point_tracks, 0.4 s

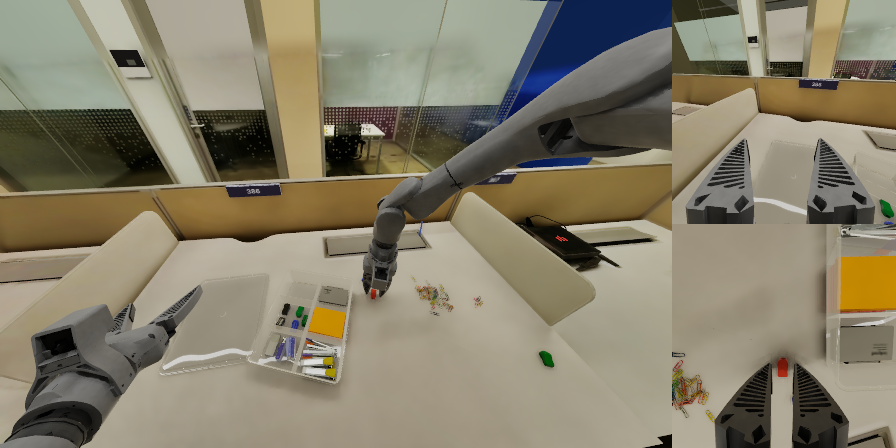R 136 239 670, 0 79 62, -97 -14 18, 38. L -384 171 425, -33 -22 92, 93 -22 28, 119. Base. Camera 631, 0 -78 -62
0: (378.7, 269.9, 0.595)
1: (382.4, 292.9, 0.664)
2: (365.9, 289.6, 0.675)
10: (130.4, 341.7, 0.315)
11: (201.1, 289.6, 0.445)
12: (128.0, 310.0, 0.406)
base: (0.000, 0.000, 0.000)

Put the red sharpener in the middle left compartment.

0: (378.8, 271.1, 0.598)
1: (378.0, 293.0, 0.670)
2: (370.4, 291.5, 0.675)
10: (130.4, 341.6, 0.315)
11: (201.2, 289.6, 0.445)
12: (128.1, 309.9, 0.406)
